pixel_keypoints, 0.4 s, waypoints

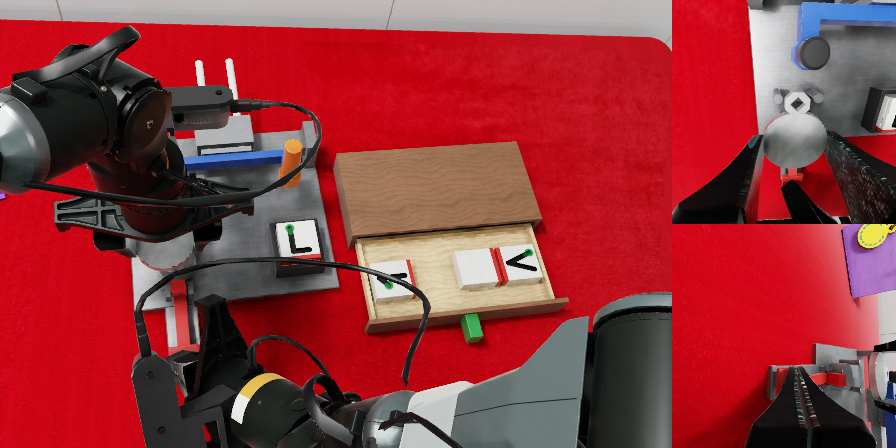R -144 131 661, -68 -14 72, -10 -95 -28, 0. L -163 15 671, -13 41 90, 98 -9 18, 55. Camera 690, 13 -48 -87

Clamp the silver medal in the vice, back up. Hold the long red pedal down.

R423773500 L326436516369519512304528515
